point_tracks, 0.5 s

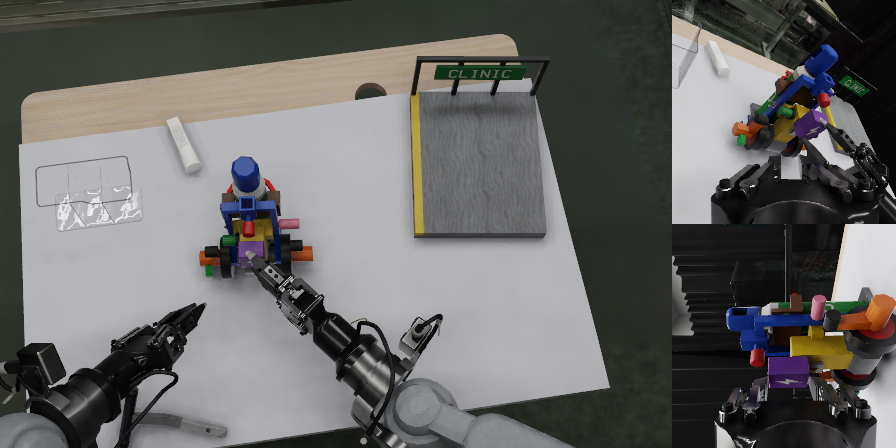R -107 52 1208, -73 -64 22, -1 34 94, 44. L -179 108 1172, 52 -47 71, 78 -9 -62, 17. Camera 1270, 0 -35 -94
0: (321.5, 324.2, 1.181)
1: (253.0, 255.9, 1.178)
2: (256.4, 270.7, 1.238)
10: (131.7, 363.5, 1.086)
11: (205.3, 308.4, 1.161)
12: (185.4, 309.3, 1.184)

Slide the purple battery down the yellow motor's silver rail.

0: (321.6, 327.8, 1.197)
1: (255.2, 265.7, 1.215)
2: (256.3, 270.3, 1.234)
10: (131.6, 363.5, 1.087)
11: (205.2, 308.4, 1.161)
12: (185.3, 309.3, 1.184)
